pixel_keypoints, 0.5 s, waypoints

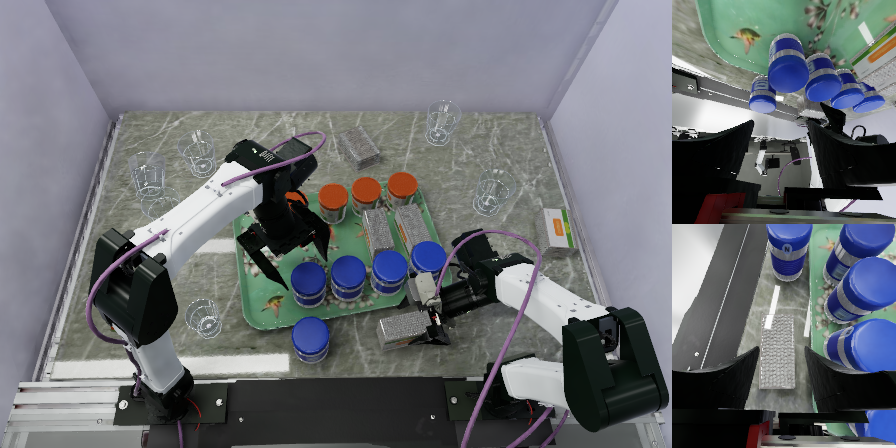R 139 195 941, -85 41 32, -22 -85 48, 72. L -62 80 879, 16 61 77, 79 -55 27, 85. Camera 962, 2 -51 -86

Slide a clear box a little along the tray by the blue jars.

R629618501578683503565620501 L467592472502623477443649491
